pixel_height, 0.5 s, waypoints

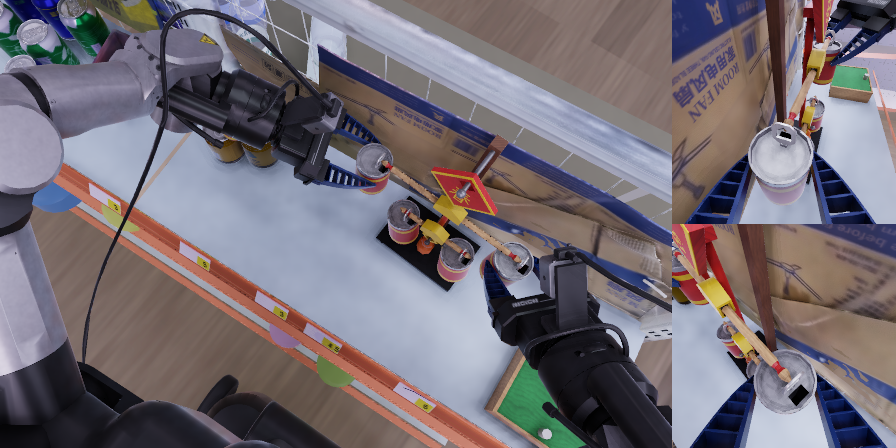R 237 651 137, -15 61 78, 98 0 19, 52. L 51 651 287, 89 38 -27, -29 0 -96, 52. Camera 843, 0 96 29, 100 0 0

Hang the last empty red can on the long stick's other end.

R504263192500500500489 L377170193500500500490
